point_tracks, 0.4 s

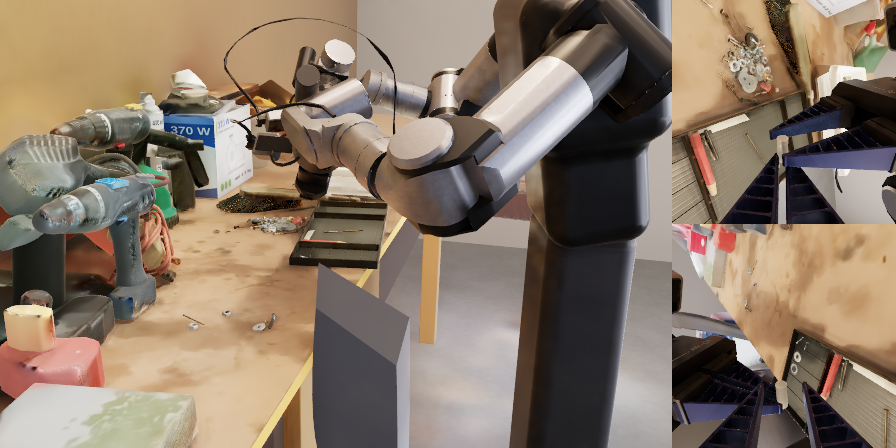R -49 -80 1325, -19 78 -59, -18 57 81, 35. L -35 -76 1315, -11 27 96, 24 -93 29, 8. Camera 459, 0 -95 -31
0: (322.4, 133.0, 1.396)
1: (311.5, 170.4, 1.303)
2: (307.0, 189.1, 1.347)
10: (322.7, 157.9, 1.200)
11: (318.4, 174.7, 1.319)
12: (314.5, 188.8, 1.311)

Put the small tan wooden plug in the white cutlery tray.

0: (322.3, 133.1, 1.396)
1: (309.6, 176.5, 1.317)
2: (307.9, 183.3, 1.333)
10: (323.0, 157.8, 1.200)
11: (318.0, 176.6, 1.318)
12: (315.2, 186.7, 1.312)
